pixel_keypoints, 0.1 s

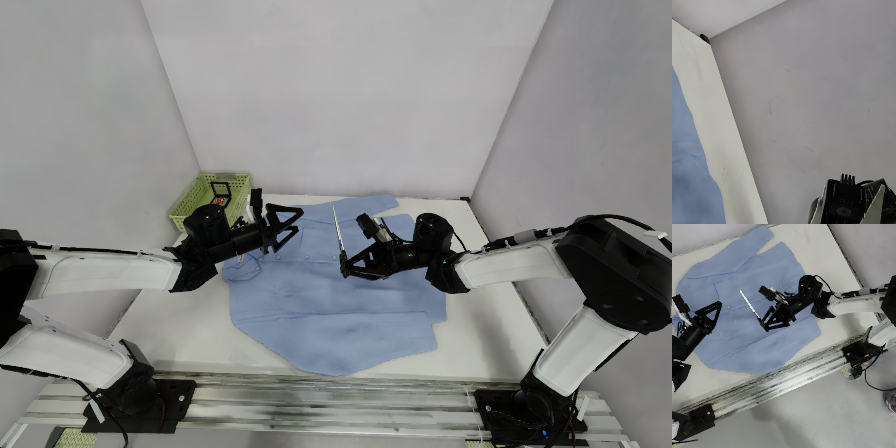R 27 92 568, -98 14 -15, 10 -30 -95, 64. L -95 -5 624, 85 -32 42, 25 -46 -85, 83. Camera 652, 2 -75 -66

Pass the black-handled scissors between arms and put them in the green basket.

R569524511513530508520516522 L421542491472492470470526484
